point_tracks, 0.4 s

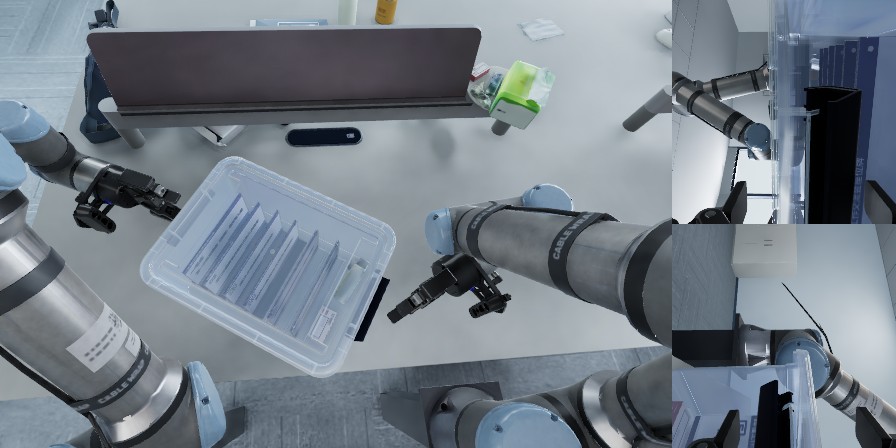R 104 159 596, -83 49 -26, 4 -41 -91, 79. L -293 -28 665, 94 32 -11, -4 42 90, 80. Camera 757, 4 -42 -91
0: (447.2, 278.9, 0.626)
1: (390.3, 319.9, 0.641)
2: (401.5, 310.1, 0.550)
10: (131.2, 190.5, 0.678)
11: (193.9, 220.8, 0.710)
12: (175.4, 196.8, 0.619)

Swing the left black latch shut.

0: (428.1, 270.5, 0.633)
1: (372.1, 311.3, 0.647)
2: (380.5, 300.1, 0.557)
10: (133.6, 190.6, 0.667)
11: (197.2, 221.3, 0.700)
12: (179.0, 197.3, 0.609)
